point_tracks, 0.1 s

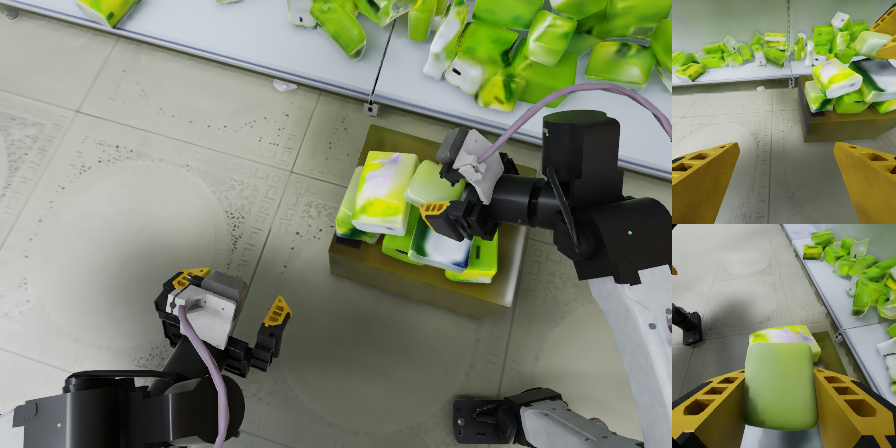R 132 -46 610, -72 -17 68, 45 -85 26, 52. L -120 84 578, 31 -65 69, 94 33 -10, 93. Camera 891, 0 -32 -95
0: (527.2, 201.4, 0.528)
1: (425.5, 212.4, 0.600)
2: (447.2, 166.6, 0.619)
10: (189.2, 375.9, 0.495)
11: (281.6, 307.0, 0.572)
12: (198.5, 275.5, 0.584)

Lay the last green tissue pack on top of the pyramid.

0: (516.8, 205.1, 0.541)
1: (424.4, 201.5, 0.618)
2: (434.4, 182.1, 0.627)
10: (189.3, 375.9, 0.495)
11: (282.1, 307.2, 0.572)
12: (198.3, 275.4, 0.584)
